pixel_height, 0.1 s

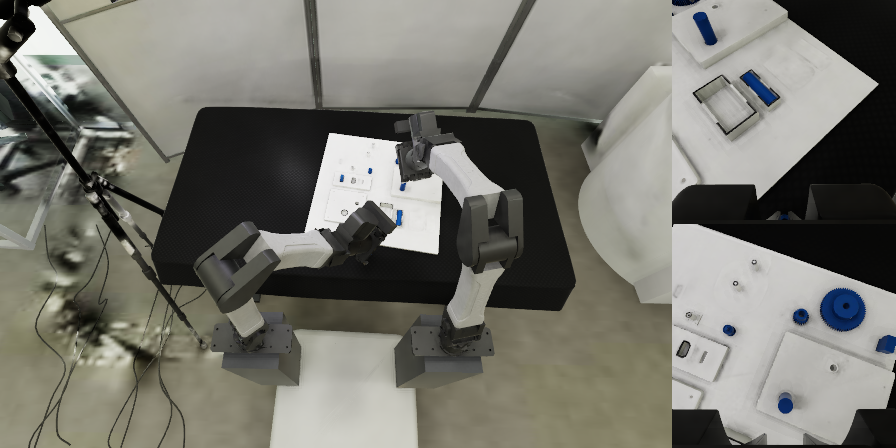R 198 855 595, -11 87 48, 98 1 19, 30. L 85 924 412, 57 70 43, 61 -1 -79, 6. Camera 955, -1 88 47, 100 1 0

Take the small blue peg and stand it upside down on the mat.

R408180098500500500499 L370250031500500500525
